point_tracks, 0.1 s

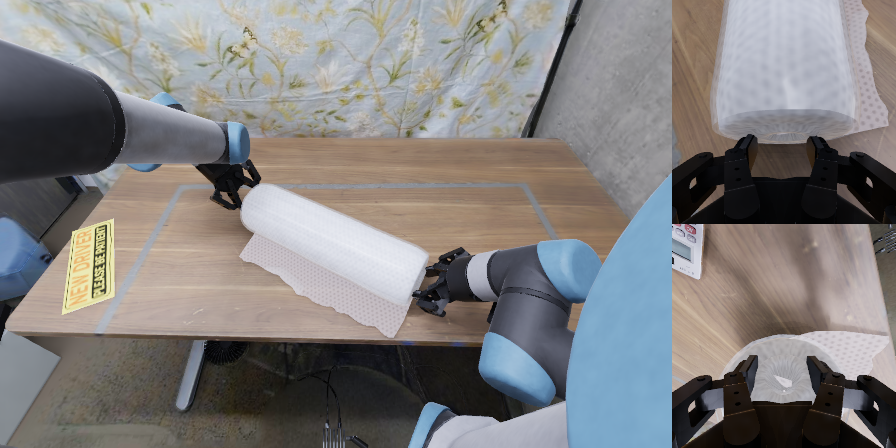R 177 119 632, -37 23 90, -52 75 -40, 45. L -207 -55 797, 57 66 49, -52 75 -41, 45. Camera 627, -2 -67 -74
0: (468.5, 279.1, 0.524)
1: (430.3, 270.2, 0.646)
2: (417.0, 296.9, 0.619)
10: (218.6, 167.2, 0.738)
11: (246.3, 212.0, 0.784)
12: (262.3, 193.3, 0.810)

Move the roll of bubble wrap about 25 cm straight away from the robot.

0: (464.3, 226.5, 0.589)
1: (425.5, 229.0, 0.707)
2: (417.3, 253.2, 0.677)
10: (216.6, 154.6, 0.754)
11: (246.7, 197.3, 0.804)
12: (259.7, 178.7, 0.833)
